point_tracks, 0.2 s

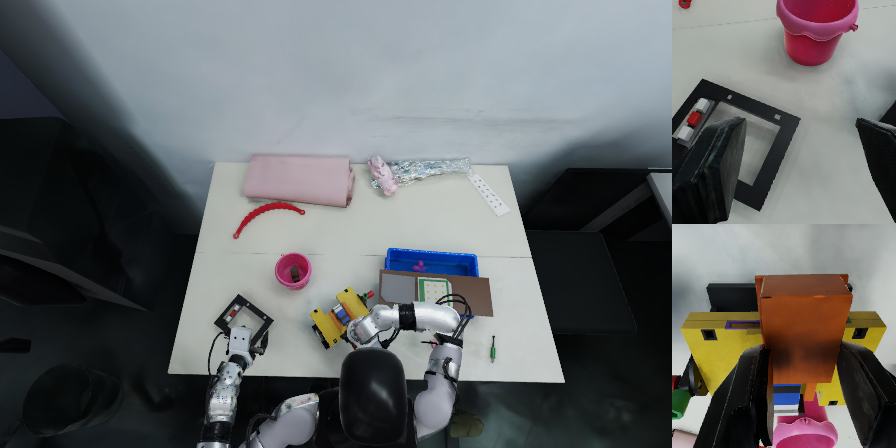R 49 306 962, -10 35 93, -80 52 -28, 36. L -224 295 947, 16 -45 88, 98 16 -10, 64. Camera 1146, -1 -47 -88
0: (360.8, 331.0, 0.850)
1: (361.3, 327.4, 0.970)
2: (345.5, 339.6, 0.954)
10: (236.4, 367.1, 0.842)
11: (269.3, 334.4, 0.943)
12: (240.0, 328.5, 0.951)

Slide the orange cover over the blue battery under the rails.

0: (360.9, 329.7, 0.852)
1: (357.3, 329.7, 0.968)
2: (351.5, 333.9, 0.962)
10: (235.6, 368.1, 0.842)
11: (268.6, 335.7, 0.943)
12: (239.5, 329.7, 0.952)
